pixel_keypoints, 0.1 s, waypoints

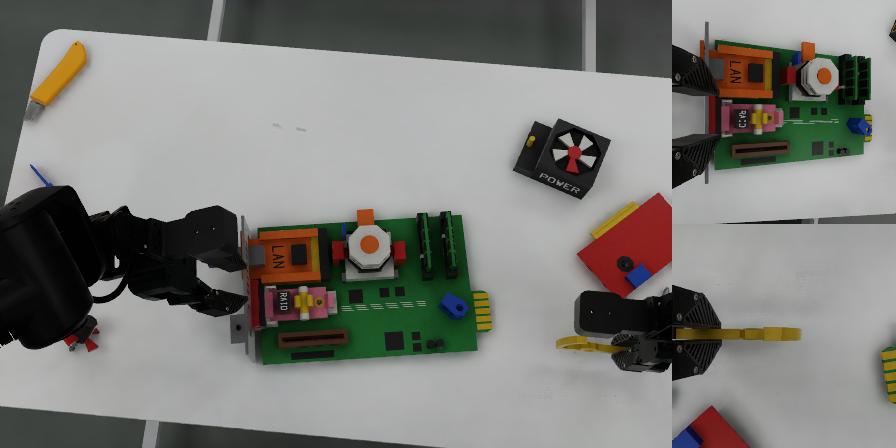R 390 171 1114, -6 31 95, 11 -94 31, 10. L -130 75 1045, 48 24 84, 7 95 -31, 36. Camera 1158, 0 -31 -95

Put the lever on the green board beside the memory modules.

R834654474794689478794667476 L338560500399618501398559500
